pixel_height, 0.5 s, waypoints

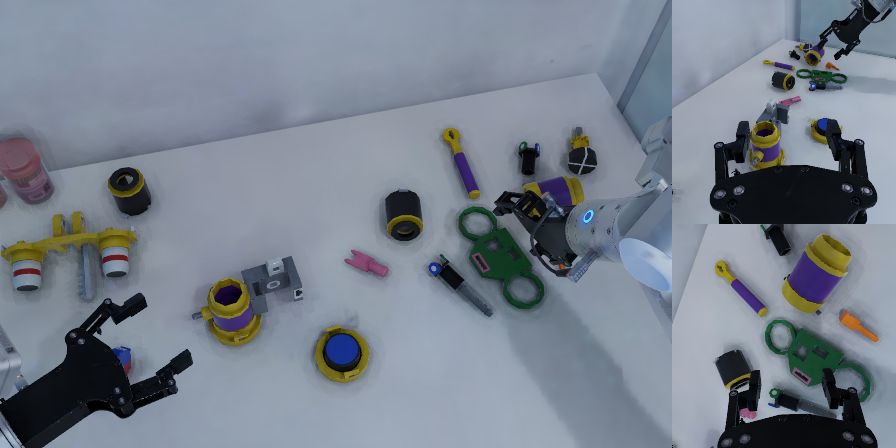R 213 657 417, -20 82 53, 70 50 -51, 57. L -167 584 254, 74 9 66, 67 -1 -75, 68. Camera 744, 0 84 54, 100 0 0

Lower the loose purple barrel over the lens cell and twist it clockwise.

R574192078479552518501 L153336160500500500501
